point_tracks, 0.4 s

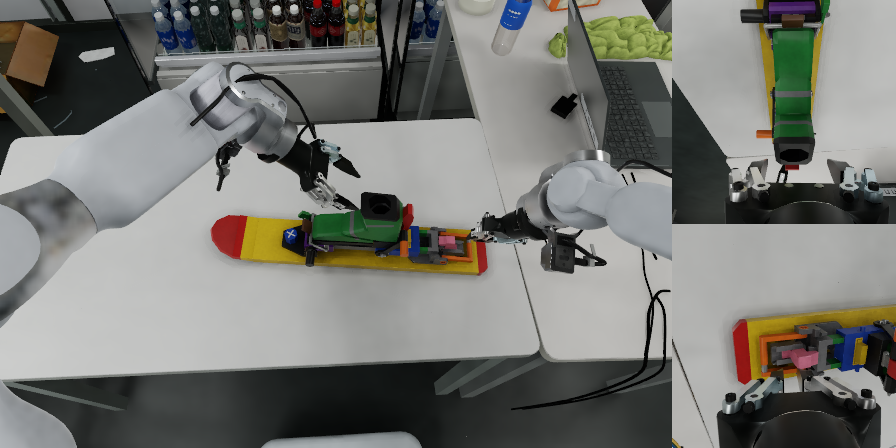R 270 28 886, -27 19 94, -95 -19 -24, 15. L 34 -57 792, 70 37 61, 6 -88 46, 67. Camera 896, 0 -47 -88
0: (512.0, 226.7, 0.773)
1: (480.7, 239.8, 0.890)
2: (465.0, 236.5, 0.882)
10: (304.7, 160.4, 0.719)
11: (356.6, 171.0, 0.812)
12: (354.4, 212.9, 0.772)

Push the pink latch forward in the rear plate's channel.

0: (523.0, 221.3, 0.746)
1: (490.1, 235.8, 0.863)
2: (473.8, 232.5, 0.855)
10: (302.4, 155.8, 0.708)
11: (355.2, 166.7, 0.801)
12: (352.9, 209.5, 0.761)
